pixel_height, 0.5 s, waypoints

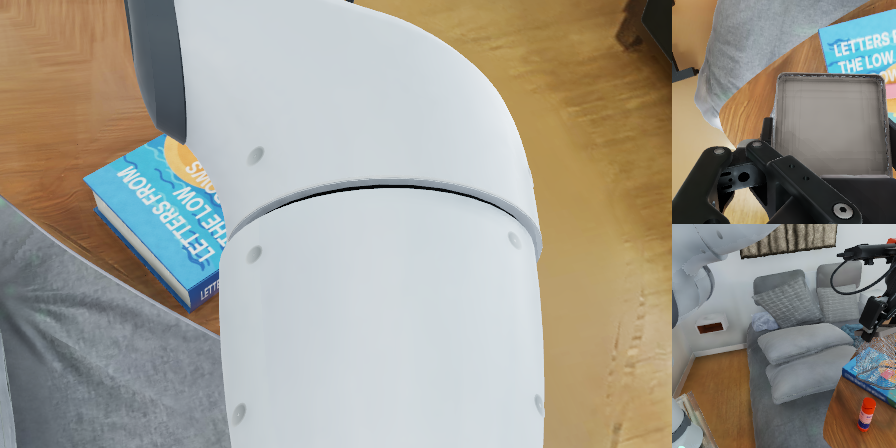R -34 520 498, -13 98 -13, -47 6 88, 76. Camera 760, 0 80 60, 100 0 0

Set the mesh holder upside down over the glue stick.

R358136235490501521460
